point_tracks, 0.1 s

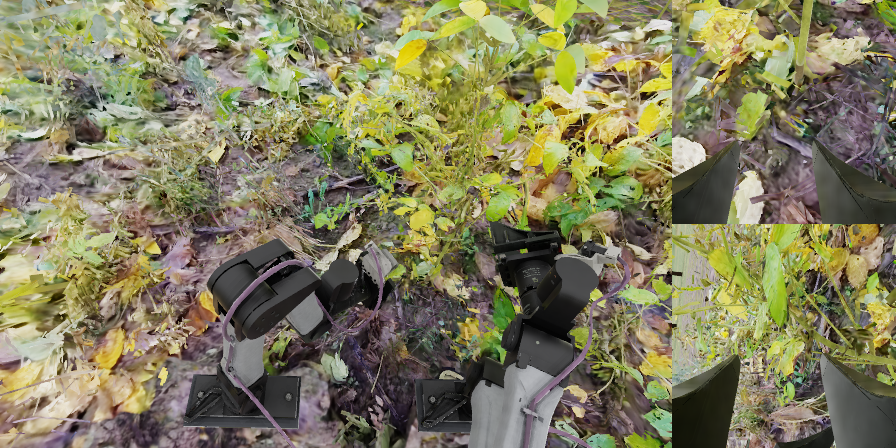R 309 24 740, 13 -70 70, 42 69 60, 57. L 116 129 921, 78 -29 55, 57 70 -44, 51. Camera 981, -2 -54 -84
0: (512.9, 289.2, 0.656)
1: (497.8, 222.8, 0.717)
2: (504.7, 250.2, 0.763)
10: (346.6, 299.9, 0.855)
11: (395.8, 291.1, 0.906)
12: (376.8, 268.1, 0.937)

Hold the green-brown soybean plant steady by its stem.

0: (508.3, 290.9, 0.667)
1: (499.4, 222.5, 0.717)
2: (500.1, 247.9, 0.770)
10: (360.7, 298.8, 0.882)
11: (410.0, 291.0, 0.923)
12: (392.4, 268.1, 0.956)
